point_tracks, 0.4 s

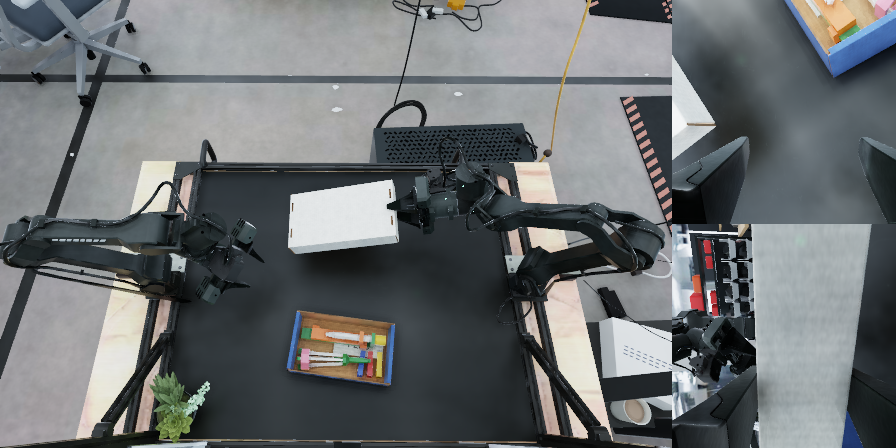R 135 -30 946, -96 10 24, 26 41 87, 42. L -191 110 916, 66 42 63, -50 86 -5, 60. Camera 1025, 0 -42 -91
0: (445.6, 205.4, 0.917)
1: (391.3, 205.3, 0.919)
2: (395.0, 217.0, 0.973)
10: (207.5, 252.2, 0.841)
11: (243.6, 287.1, 0.914)
12: (261.5, 256.8, 0.918)

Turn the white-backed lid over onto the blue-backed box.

0: (445.6, 205.5, 0.917)
1: (392.6, 209.4, 0.938)
2: (393.8, 213.2, 0.955)
10: (205.1, 262.4, 0.836)
11: (243.3, 297.7, 0.903)
12: (260.0, 265.8, 0.912)
